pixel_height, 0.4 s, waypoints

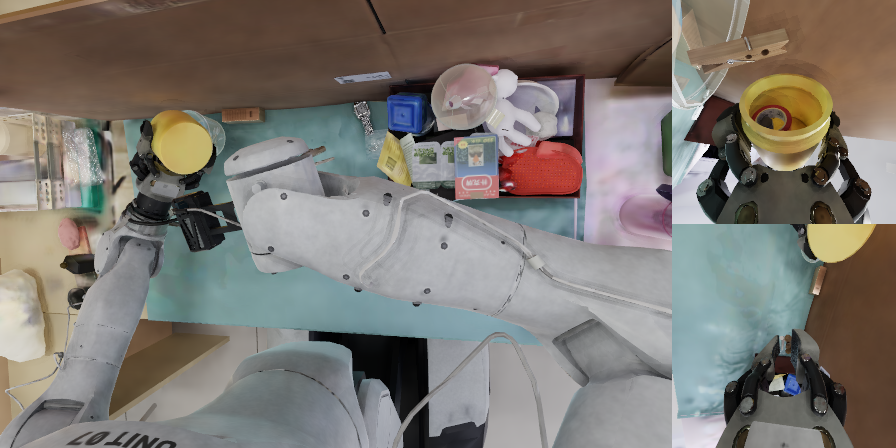R -237 566 23, -42 90 12, -24 -25 94, 15. L -425 632 95, 51 -8 86, -54 -80 25, 95. Camera 788, -25 97 -7, 97 25 0

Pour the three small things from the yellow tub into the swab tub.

R272177222500500500485 L171130148477500453459
